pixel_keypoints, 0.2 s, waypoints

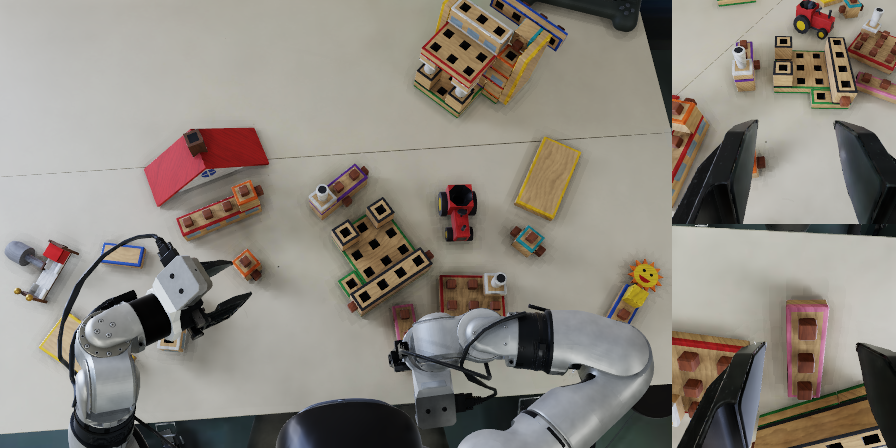R 112 186 870, -1 32 95, -99 12 -5, 52. L -127 72 789, 73 -31 61, 56 78 -27, 43. Camera 950, 0 -31 -95

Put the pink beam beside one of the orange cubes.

R591686512603697511556708511 L312644499413619498385554500
